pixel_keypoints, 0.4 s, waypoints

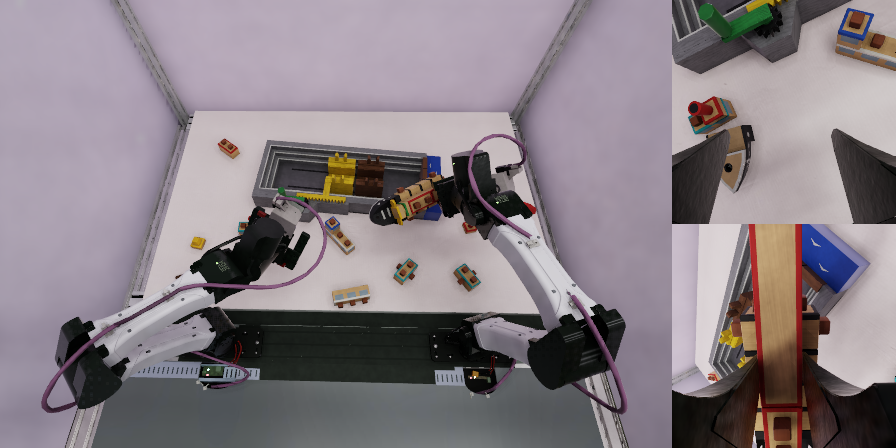R 251 -78 871, 11 -29 95, 36 90 24, 31. L -134 31 888, 27 -44 86, 87 49 -2, 85. Camera 935, -2 -48 -88

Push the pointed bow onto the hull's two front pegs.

R613469500602446504605457496 L390548580429543582389531593
